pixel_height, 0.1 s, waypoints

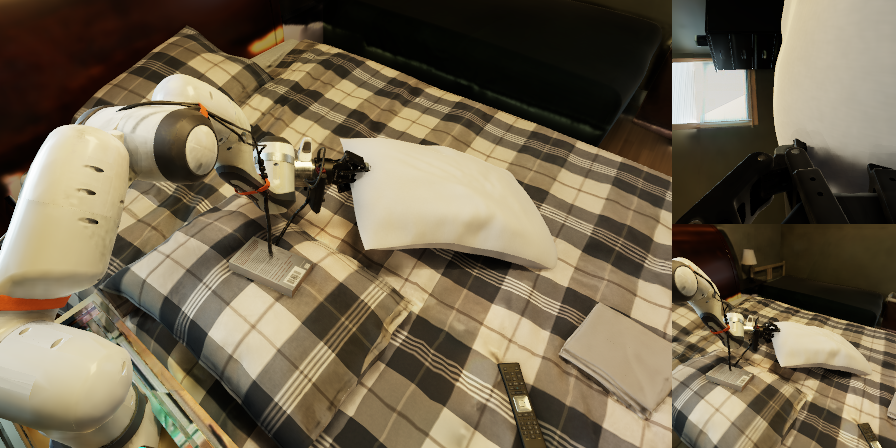R 99 756 808, 98 15 10, -15 99 -1, 32. Camera 1230, 0 77 64, 100 0 0

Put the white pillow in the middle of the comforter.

R374181425499497497468
